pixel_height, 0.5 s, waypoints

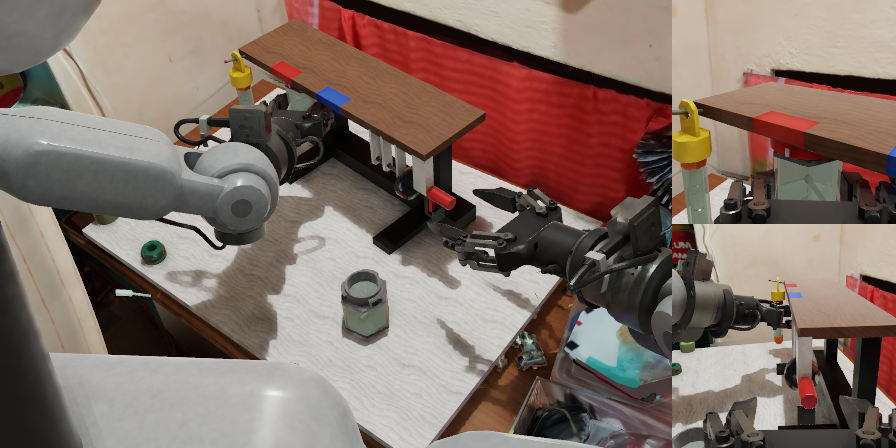R 69 568 581, -62 26 74, 77 0 64, 72. L -106 578 844, 21 23 95, 98 0 -21, 52. Camera 736, -8 70 71, 99 12 0

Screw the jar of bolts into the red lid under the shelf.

R457210168500500500501 L307096158501499500517
